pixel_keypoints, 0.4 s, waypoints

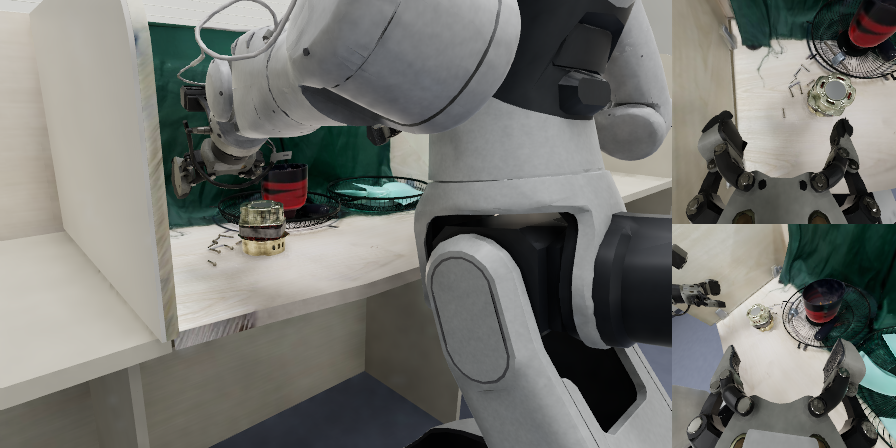R 68 -201 994, -94 34 1, 1 -1 100, 119. L -198 -68 759, -41 37 83, 87 -13 48, 119. Camera 298, 1 -96 -27

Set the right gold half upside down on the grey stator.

R583334500533352497529372503 L395385483417434489330445477
